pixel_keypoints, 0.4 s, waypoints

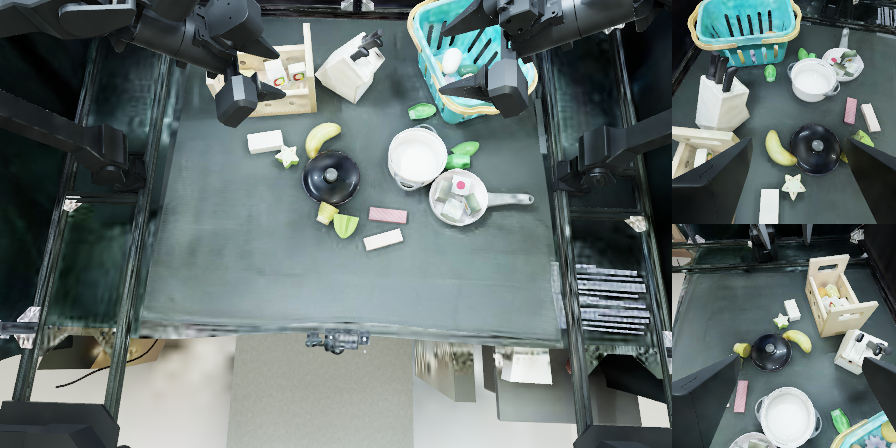R 150 -216 503, -76 8 65, 12 -96 26, 86. L -90 -219 559, 71 6 70, 18 95 -26, 63. Camera 766, 0 -25 -97

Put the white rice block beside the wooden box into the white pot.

R750187466638302470640198472 L379274647434351668427289653
